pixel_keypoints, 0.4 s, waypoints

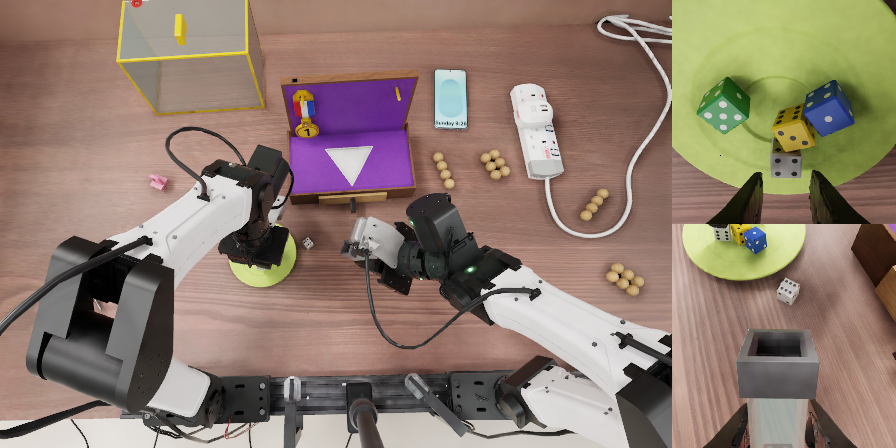R 49 57 726, -66 0 75, 33 -90 29, 22. L -137 66 759, -6 46 89, 98 21 -4, 23. Camera 785, -1 -30 -95

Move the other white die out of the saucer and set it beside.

R584555500526562502531536498 L417518517435562516415555516
